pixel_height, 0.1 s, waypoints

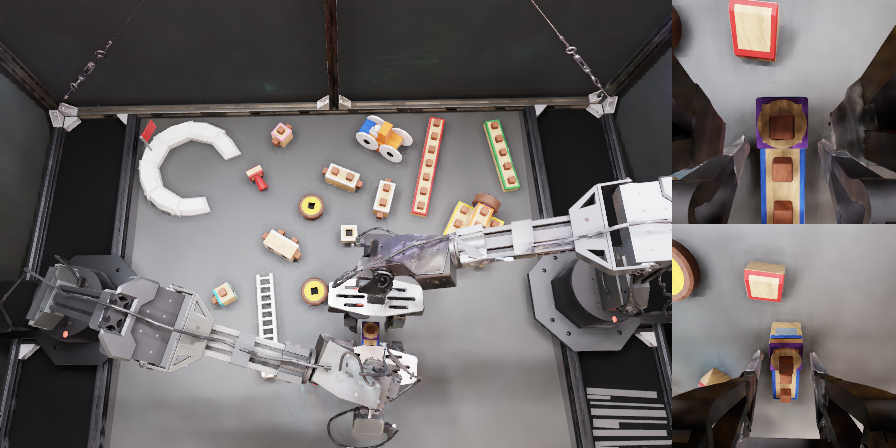R 54 847 91, -2 97 -26, 100 1 -4, 47. L 56 908 58, 1 96 26, 100 0 -5, 56. Camera 925, -1 95 31, 100 1 0

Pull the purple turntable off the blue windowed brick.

R371327077500500500501 L373346033499500496500
